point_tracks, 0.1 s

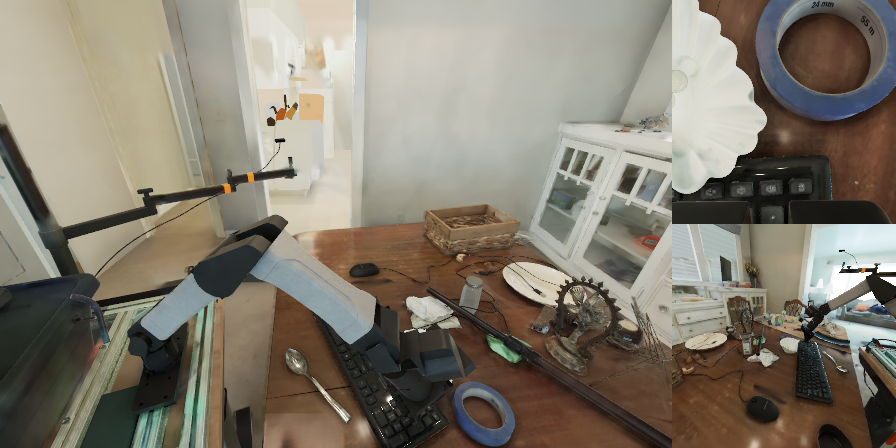R 152 371 532, 50 68 54, 37 40 -84, 0. Camera 609, -1 -89 -45
0: (389.7, 393.0, 0.467)
1: (410.5, 408.8, 0.540)
2: (416.7, 418.9, 0.523)

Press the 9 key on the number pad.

0: (390.8, 383.5, 0.455)
1: (414.4, 402.7, 0.524)
2: (420.8, 412.8, 0.507)
